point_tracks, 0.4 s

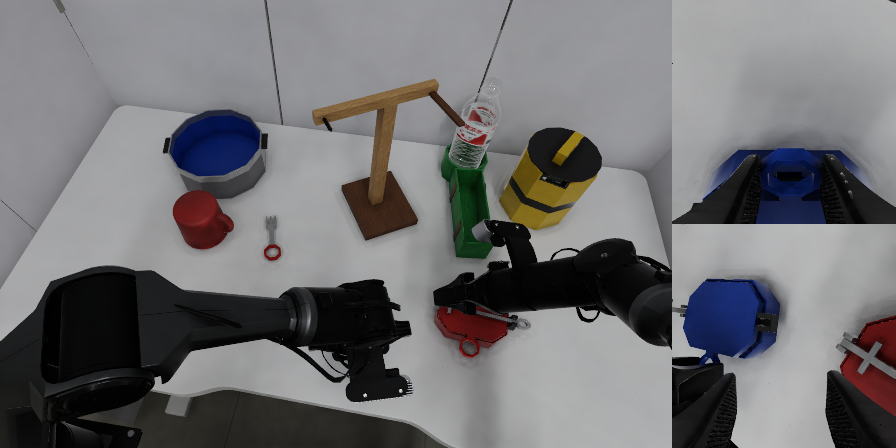R 173 106 631, -57 23 79, 82 7 57, 45. L 32 187 668, -1 40 92, -99 13 -7, 31. Camera 716, 0 -53 -85
0: (529.2, 287.0, 0.536)
1: (438.6, 296.6, 0.612)
2: (468.1, 295.5, 0.649)
10: (361.5, 331.0, 0.558)
11: (340.5, 346.4, 0.666)
12: (372.7, 341.6, 0.669)

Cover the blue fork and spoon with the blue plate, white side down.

0: (529.4, 287.1, 0.536)
1: (438.5, 296.7, 0.612)
2: (468.4, 295.6, 0.650)
10: (360.6, 330.0, 0.569)
11: (340.7, 344.9, 0.678)
12: (371.0, 340.3, 0.681)
